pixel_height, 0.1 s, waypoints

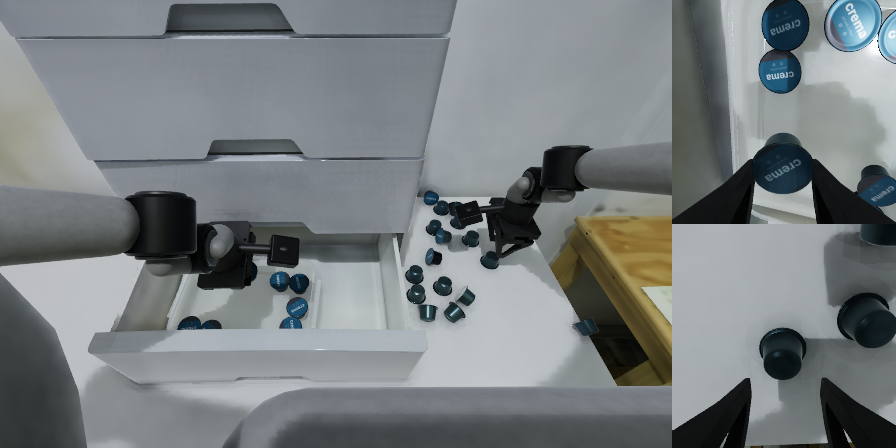R 343 533 455, 0 100 0, 4 0 100, 44. L -156 460 337, 7 94 34, 0 34 -94, 36. Base. Camera 589, 0 72 70, 100 0 0

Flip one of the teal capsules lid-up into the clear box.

R496249044499500500502 L246272112499500500497 B500500500
